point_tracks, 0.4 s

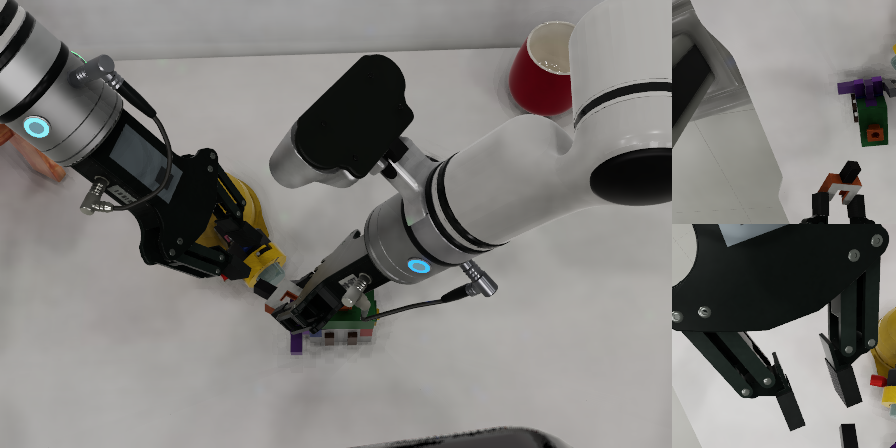R -28 60 589, -50 35 79, 51 -62 60, 29. L -72 18 532, 58 55 60, 23 -82 53, 22. Camera 775, 0 -43 -90
0: (384.1, 251.9, 0.494)
1: (284.1, 321.0, 0.575)
2: (317.5, 279.2, 0.604)
10: (109.5, 147.4, 0.460)
11: (244.8, 225.8, 0.544)
12: (227.3, 274.3, 0.521)

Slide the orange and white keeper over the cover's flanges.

0: (384.1, 247.8, 0.482)
1: (276.8, 313.2, 0.561)
2: (293.2, 271.4, 0.582)
10: (109.5, 147.3, 0.460)
11: (244.8, 225.8, 0.543)
12: (227.3, 274.2, 0.521)
